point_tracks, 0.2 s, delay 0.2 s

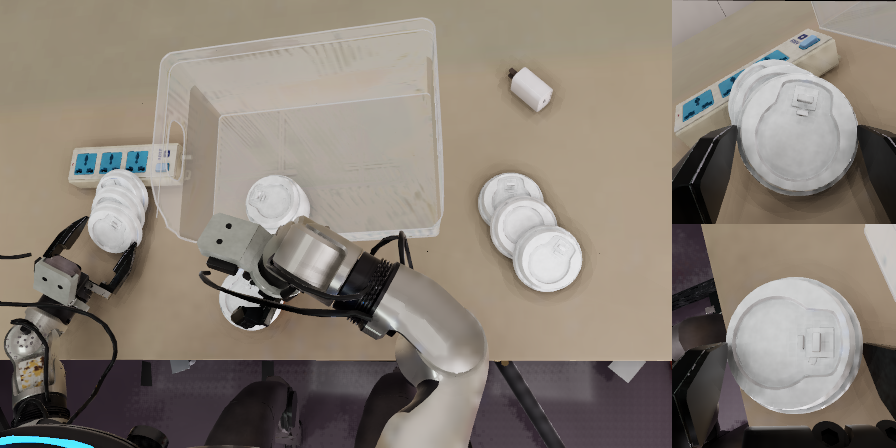R -101 83 680, -42 36 83, 35 -78 52, 80. L -327 18 780, 43 -82 38, 88 47 4, 74. Camera 705, -22 -26 -94
0: (288.6, 261.6, 0.581)
1: (237.0, 326.1, 0.654)
2: (271.5, 258.4, 0.706)
10: (55.0, 310.4, 0.735)
11: (136.7, 251.9, 0.782)
12: (77.5, 220.6, 0.778)

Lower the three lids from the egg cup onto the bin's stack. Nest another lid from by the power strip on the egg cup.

0: (287.8, 261.3, 0.580)
1: (239.0, 320.5, 0.658)
2: (269.6, 260.6, 0.703)
10: (47.3, 310.5, 0.721)
11: (130.0, 251.8, 0.768)
12: (76.4, 221.2, 0.765)
